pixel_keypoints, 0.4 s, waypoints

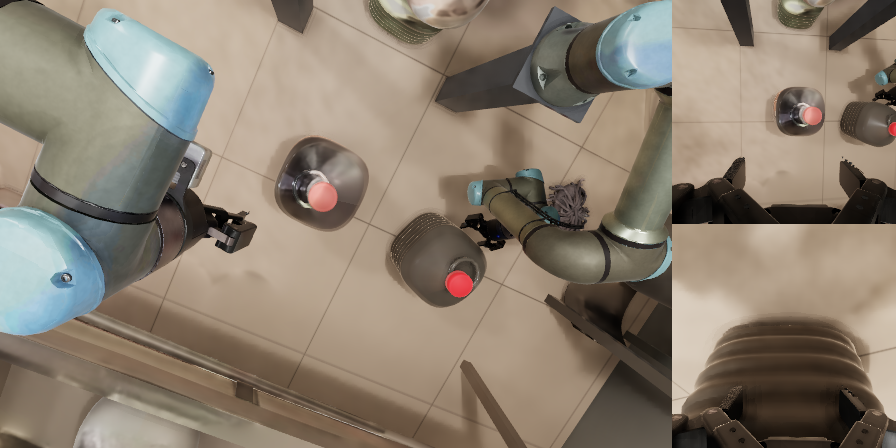R 469 41 1456, -46 19 87, 68 71 21, 87. L -164 -27 544, 6 -17 98, 90 43 2, 87. Camera 1531, 5 22 -97

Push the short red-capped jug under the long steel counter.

R658509498621501497642535498 L336493501415498501338443500
